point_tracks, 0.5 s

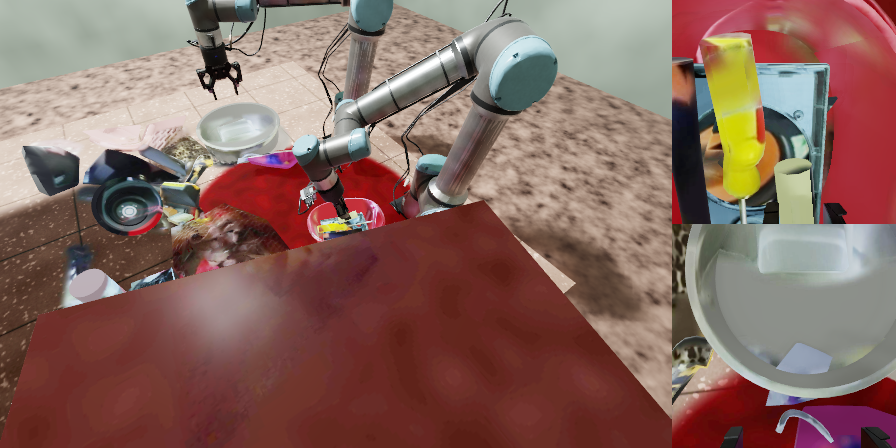R -393 -461 1092, 0 63 78, 89 -35 28, 72. L 33 -36 1024, 36 52 77, -22 -76 61, 29. Camera 874, 0 -63 -78
0: (216.0, 60.1, 0.998)
1: (213.2, 98.2, 1.079)
2: (238.8, 92.3, 1.105)
10: (332.6, 191.9, 0.931)
11: (344.1, 208.0, 1.039)
12: (347.7, 218.9, 1.009)

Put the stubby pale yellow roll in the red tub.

0: (216.0, 60.1, 0.998)
1: (213.2, 98.2, 1.078)
2: (238.8, 92.3, 1.105)
10: (360.4, 151.6, 0.803)
11: (356.9, 173.8, 0.925)
12: (365.3, 194.9, 0.870)
